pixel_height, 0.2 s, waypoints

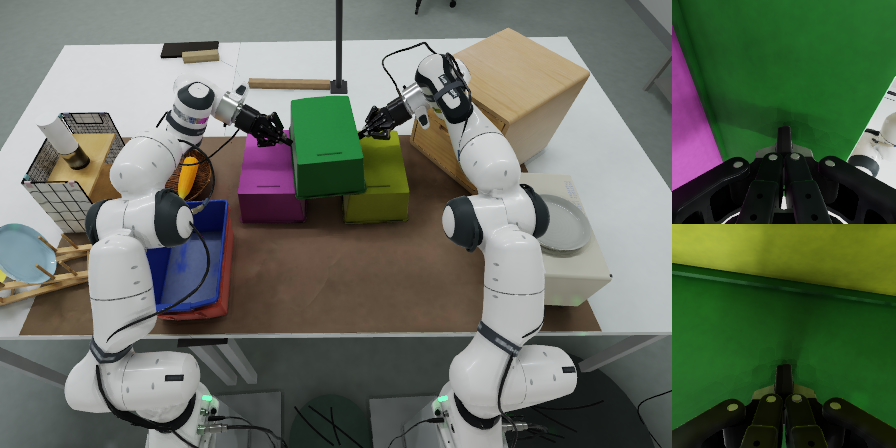R 80 853 916, -82 56 -16, 25 9 -96, 1. L -142 846 878, 87 42 -25, 46 -88 12, 0. Camera 1078, 0 83 56, 100 0 0

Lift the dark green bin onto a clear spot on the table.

R352132255499499504499 L298136262501498501501
